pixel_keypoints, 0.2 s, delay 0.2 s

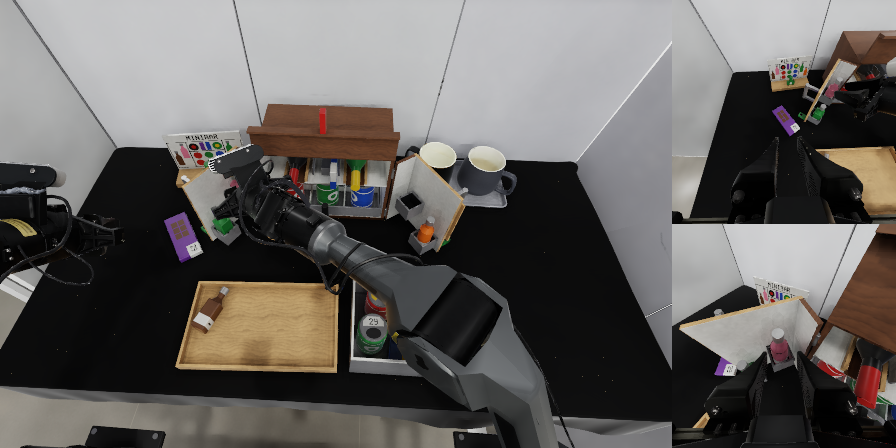R -173 -67 649, -46 -25 85, 84 -44 32, 37. L -341 2 500, 3 -15 99, 100 4 -3, 22. Camera 638, 0 -57 -82

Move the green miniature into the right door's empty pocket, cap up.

R412500441368493424400468444 L193526500284503500253502500
